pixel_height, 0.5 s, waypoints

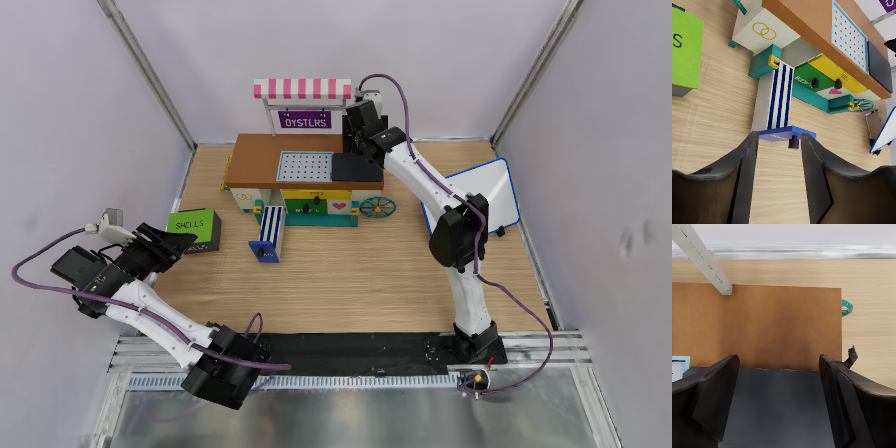R 65 651 655, -1 55 84, 100 1 1, 69. L -363 617 326, 21 33 92, 74 -67 7, 34. Camera 863, -2 86 51, 100 2 0

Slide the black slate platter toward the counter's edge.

R359141211499503498501 L185239246500500500499
